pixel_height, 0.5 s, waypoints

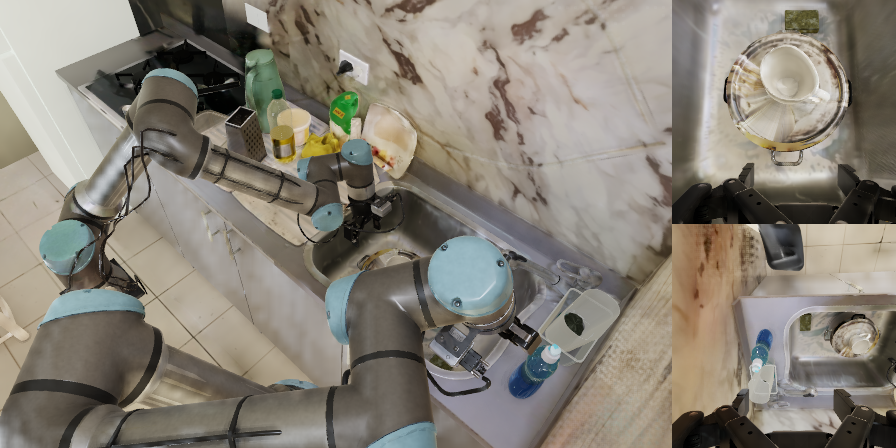R 240 638 348, 36 87 33, -70 2 72, 87. L 91 1071 850, 12 98 -12, -70 0 -71, 88. Camera 1297, 0 77 64, 100 0 0

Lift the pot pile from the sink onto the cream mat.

R512295560515556545500 L367237227500500500501
